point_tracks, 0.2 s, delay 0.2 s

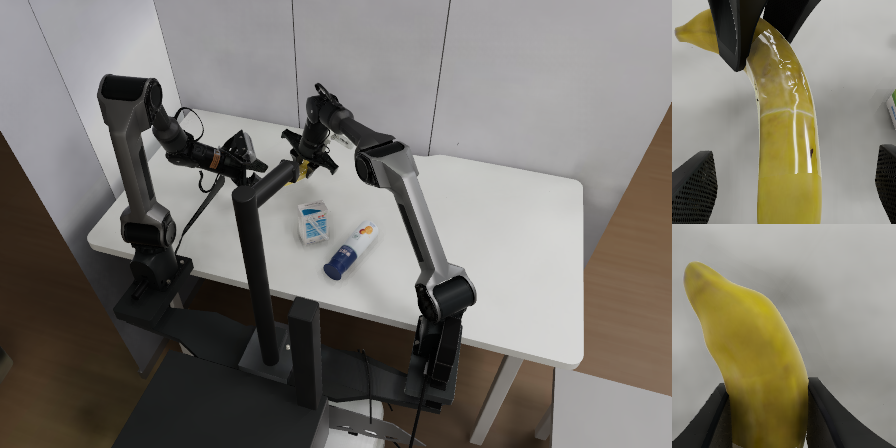R -81 -142 1413, -24 54 81, 79 59 -17, 31. L -175 -117 1364, 79 24 56, 29 66 -69, 73. Camera 1030, 0 -68 -73
0: (313.9, 137.8, 1.316)
1: (296.8, 163.3, 1.417)
2: (312.1, 174.6, 1.409)
10: (221.7, 162.2, 1.297)
11: (269.4, 188.5, 1.332)
12: (262.1, 165.9, 1.396)

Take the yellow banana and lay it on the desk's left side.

0: (313.9, 137.9, 1.316)
1: (297.8, 164.0, 1.417)
2: (311.2, 174.0, 1.409)
10: (228.3, 163.5, 1.307)
11: (275.1, 189.9, 1.344)
12: (267.5, 167.6, 1.407)
